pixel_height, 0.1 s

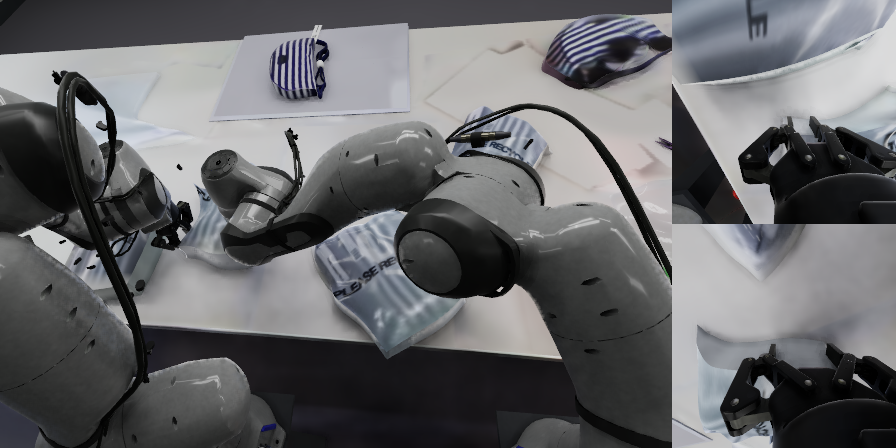R -299 800 453, -9 99 7, -49 2 -87, 89. L -515 801 482, -2 100 -2, 33 3 94, 37. Camera 838, -11 84 53, 99 13 0

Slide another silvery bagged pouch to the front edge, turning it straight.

R256259046497487498499 L183262042503488498499
